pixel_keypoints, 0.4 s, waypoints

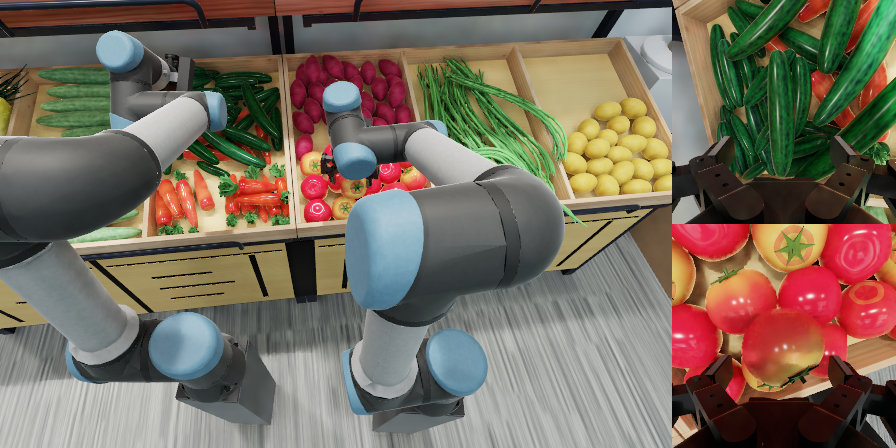R 40 -110 1014, 10 49 86, 98 12 -18, 84. L -396 -341 1011, 5 -6 100, -13 99 6, 85. Camera 1539, 2 -53 -85

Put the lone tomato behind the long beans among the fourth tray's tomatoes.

R511384469493427474537434472 L328285500348337500352277500
